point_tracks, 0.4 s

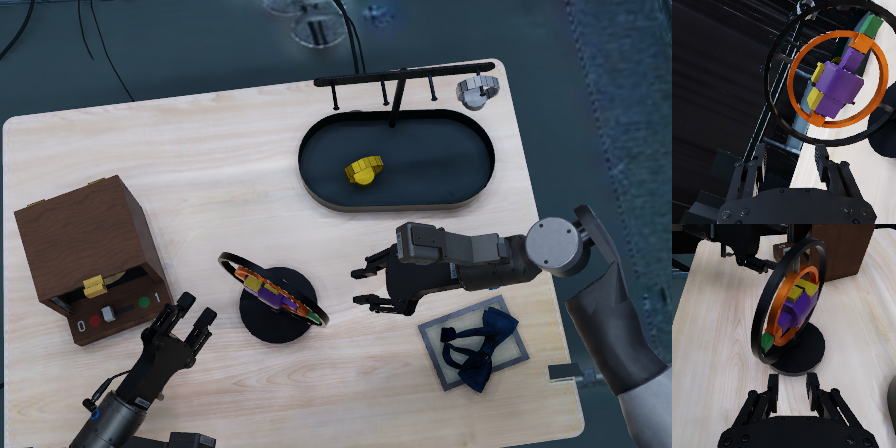R 33 81 1012, -86 20 46, -6 -95 30, 27. L -178 110 997, 56 -80 20, 37 46 81, 46. Camera 1121, 0 -30 -95
0: (447.9, 271.1, 0.956)
1: (363.0, 304.4, 1.005)
2: (360.6, 269.4, 1.019)
10: (139.6, 389.8, 0.973)
11: (209.7, 319.6, 1.024)
12: (183.2, 300.4, 0.971)

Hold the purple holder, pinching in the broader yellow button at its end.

0: (446.7, 271.3, 0.956)
1: (361.8, 304.1, 1.005)
2: (359.6, 269.6, 1.019)
10: (145.6, 379.6, 0.990)
11: (219.5, 316.6, 1.040)
12: (202.5, 301.7, 0.982)
